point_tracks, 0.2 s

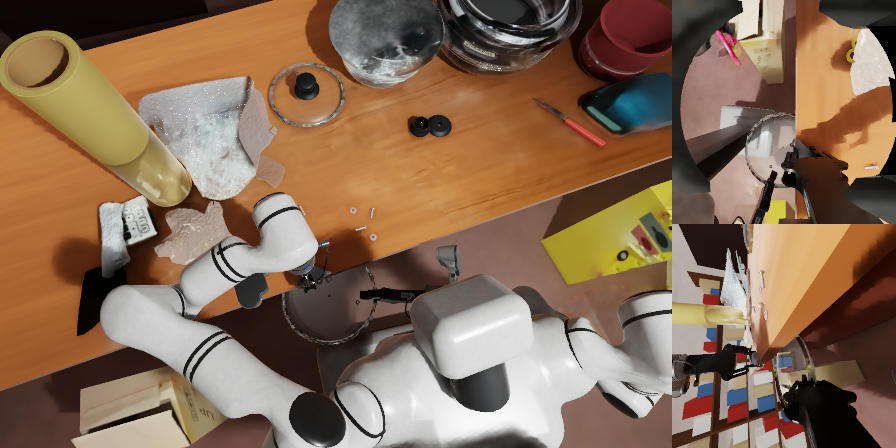R 66 163 866, -92 4 39, 38 31 87, 8. L -62 105 788, 2 31 95, -34 -89 30, 30. Camera 801, 0 -30 -95
0: (417.6, 297.0, 0.820)
1: (362.9, 294.4, 0.854)
2: (366.9, 296.1, 0.879)
10: (299.8, 261.9, 0.674)
11: (302.5, 263.5, 0.796)
12: (310.2, 285.9, 0.781)

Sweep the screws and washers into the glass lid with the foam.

0: (417.7, 297.0, 0.820)
1: (363.6, 294.7, 0.858)
2: (366.3, 295.9, 0.875)
10: (301.9, 269.2, 0.661)
11: (305.3, 272.5, 0.781)
12: (311.0, 290.4, 0.769)
